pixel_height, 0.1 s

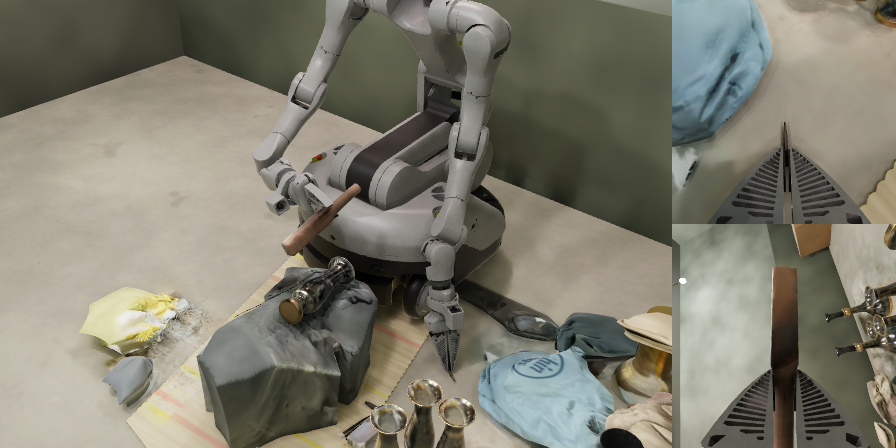R -14 939 1433, 46 -21 -86, 35 94 -4, 27. L 316 1449 1407, 12 93 -34, -95 1 -31, 5. Camera 1470, 0 56 83, 100 0 0

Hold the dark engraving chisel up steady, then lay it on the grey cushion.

R330210531500500500473 L448365019501499500495
